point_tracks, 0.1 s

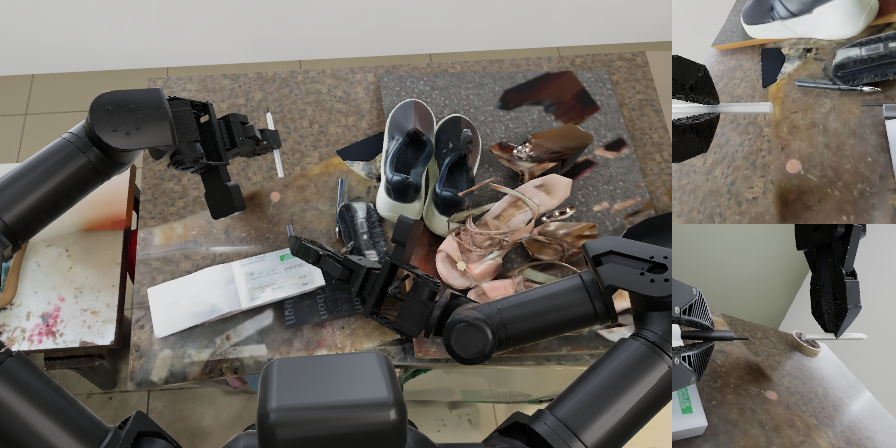R -73 32 954, -78 -39 48, 49 9 87, 11. L -117 -143 984, 42 -6 91, -86 28 42, 7. Camera 990, 1 -40 -92
0: (349.0, 271.3, 0.896)
1: (290.0, 241.5, 0.940)
2: (299.9, 242.6, 0.967)
10: (233.3, 140.2, 0.876)
11: (266.2, 148.2, 0.990)
12: (278.2, 143.1, 0.979)

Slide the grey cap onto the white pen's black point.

0: (349.0, 270.8, 0.894)
1: (291.3, 241.5, 0.942)
2: (297.7, 241.9, 0.960)
10: (232.4, 142.2, 0.876)
11: (266.9, 149.4, 0.989)
12: (275.8, 145.6, 0.981)
